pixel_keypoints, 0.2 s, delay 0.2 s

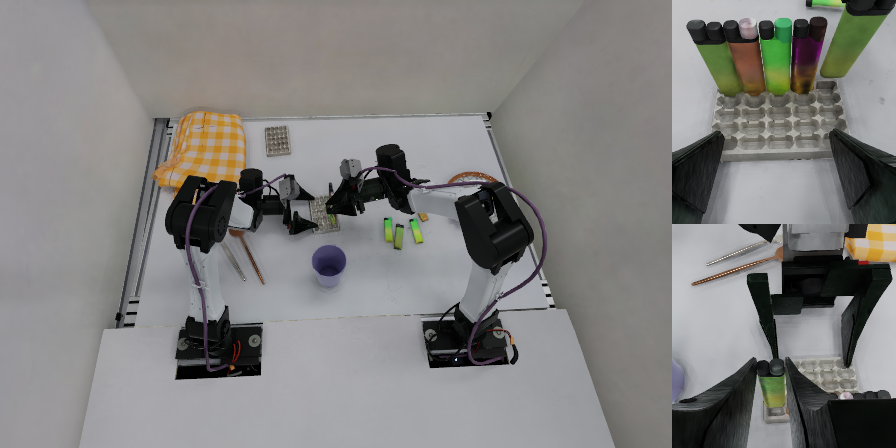R -16 -46 923, -97 20 11, -13 -87 47, 22. L -69 -40 1026, 97 -4 23, 14 88 -46, 90. Camera 917, 2 -47 -88

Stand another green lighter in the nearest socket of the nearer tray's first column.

R541465514498486512496472505 L436485504479505508475461505
